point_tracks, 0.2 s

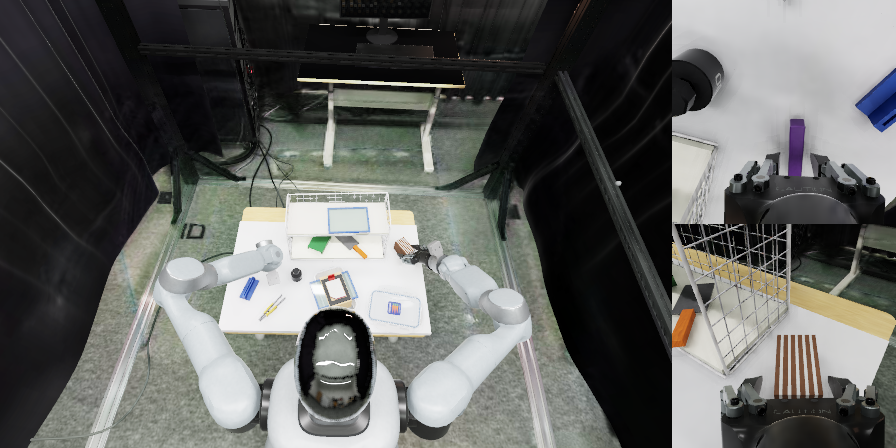R 290 110 1597, -43 -16 89, 84 -44 32, 74. L -276 161 1571, -16 16 98, -95 25 -19, 35. Camera 1406, 1 -57 -82
0: (422.7, 257.1, 1.491)
1: (396.0, 255.4, 1.582)
2: (413.4, 245.1, 1.613)
10: (269.0, 261.1, 1.454)
11: (262.9, 264.7, 1.566)
12: (275.9, 261.1, 1.577)

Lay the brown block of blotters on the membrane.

0: (422.0, 256.4, 1.495)
1: (395.4, 254.6, 1.587)
2: (412.8, 244.4, 1.617)
10: (269.0, 261.1, 1.454)
11: (262.8, 264.8, 1.566)
12: (275.9, 261.1, 1.577)
